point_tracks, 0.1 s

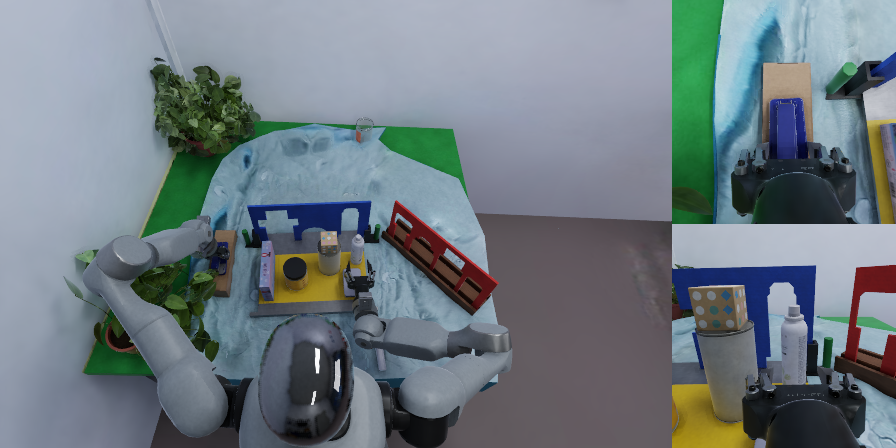R 80 135 1446, -5 -67 74, 100 -4 3, 63. L -435 128 1497, -1 31 95, 100 -1 2, 55. Camera 1397, 1 -55 -84
0: (361.5, 287.6, 1.357)
1: (346.7, 261.9, 1.445)
2: (369.7, 261.0, 1.448)
10: (210.8, 250.3, 1.383)
11: (229.9, 258.1, 1.498)
12: (209.9, 258.3, 1.497)

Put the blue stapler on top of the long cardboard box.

0: (361.4, 287.6, 1.357)
1: (346.8, 261.9, 1.445)
2: (369.7, 261.0, 1.448)
10: (210.5, 250.7, 1.384)
11: (224.9, 258.6, 1.499)
12: (214.2, 258.7, 1.498)
